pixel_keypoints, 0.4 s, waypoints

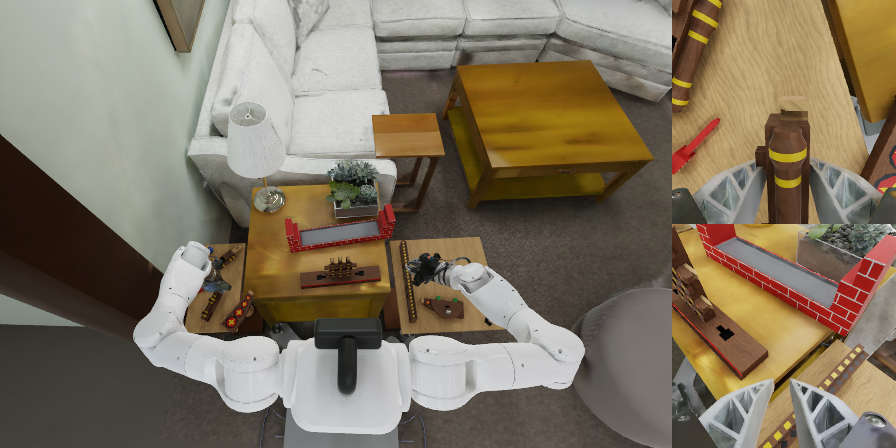R 280 159 1329, -54 -8 84, 67 -65 36, 19. L -461 266 1392, 2 51 86, 95 26 -17, 24. Camera 1389, -1 -50 -87

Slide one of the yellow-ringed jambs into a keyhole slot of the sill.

R598572500572567502576559499 L387546466406559472401560470
